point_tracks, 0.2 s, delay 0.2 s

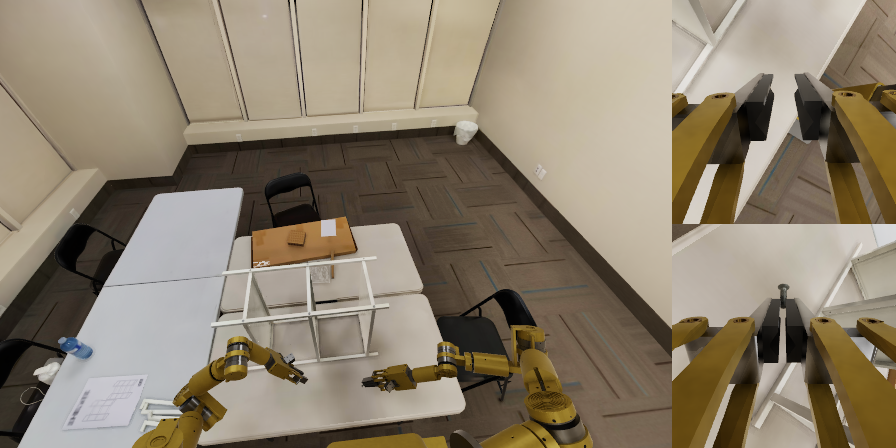R 131 677 1193, -70 43 57, -57 -82 -8, 4. L -133 597 1092, 44 62 65, 60 33 -73, 17. Camera 1480, -2 -71 -71
0: (389.3, 379.2, 1.125)
1: (368.3, 384.6, 1.194)
2: (365.1, 380.3, 1.193)
10: (284.7, 368.0, 1.014)
11: (304.4, 380.4, 1.078)
12: (299.5, 373.4, 1.105)

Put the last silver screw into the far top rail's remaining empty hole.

0: (389.7, 376.0, 1.101)
1: (367.6, 385.2, 1.157)
2: (366.0, 379.9, 1.167)
10: (309.2, 376.5, 1.024)
11: (330.8, 387.0, 1.082)
12: (327.9, 377.6, 1.111)
